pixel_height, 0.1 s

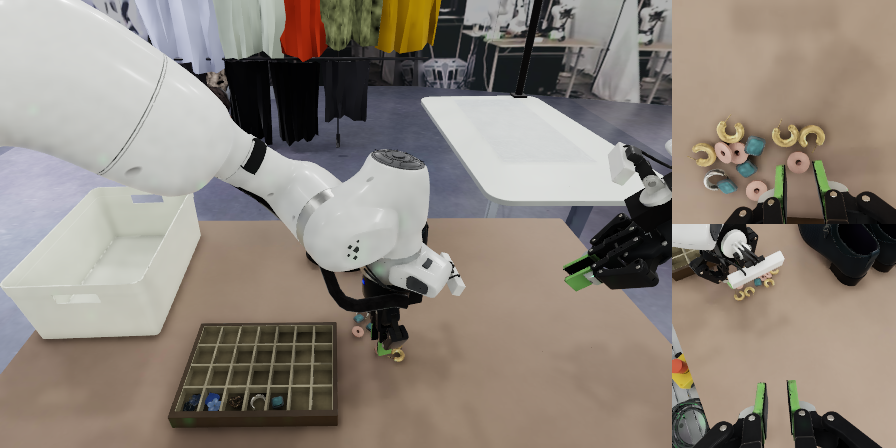R 343 370 405, -53 82 22, 38 0 92, 22. L 76 546 430, 0 100 -1, 25 -1 -97, 30. Camera 577, 0 57 82, 100 0 0

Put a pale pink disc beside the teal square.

R578275207500500500499 L382343024501500500501
